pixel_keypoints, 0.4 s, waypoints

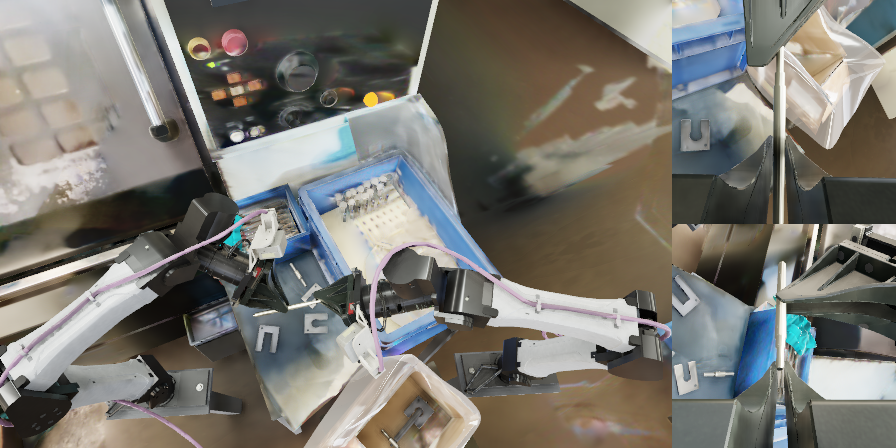R -27 132 692, -93 26 27, -36 -79 -50, 5. L -94 143 697, 87 43 22, -8 58 -81, 8. Camera 1068, 0 -46 -89

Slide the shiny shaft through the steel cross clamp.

R553587495491614495487603499 L375586516435632520437621510
